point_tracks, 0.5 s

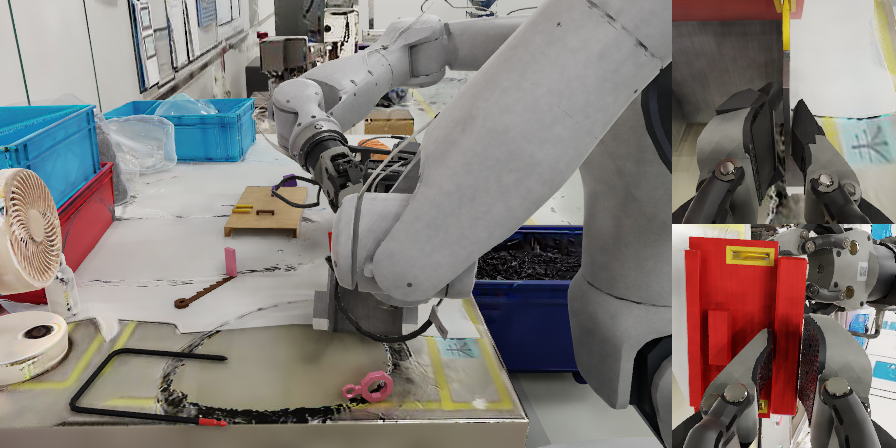R 41 -4 714, 40 63 -66, -2 -72 -70, 15. L 80 70 676, 11 22 97, 99 4 -12, 3. Camera 400, 0 -93 -38
0: (331.1, 165.0, 0.794)
1: (369.4, 230.7, 0.726)
2: (369.9, 210.3, 0.702)
10: (406.4, 269.9, 0.560)
11: (415.4, 285.3, 0.675)
12: (395.2, 284.2, 0.678)

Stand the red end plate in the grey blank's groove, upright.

0: (329.1, 157.9, 0.767)
1: (369.3, 230.5, 0.711)
2: (369.4, 221.2, 0.695)
10: (406.5, 269.6, 0.560)
11: (414.2, 285.1, 0.675)
12: (396.8, 284.2, 0.678)
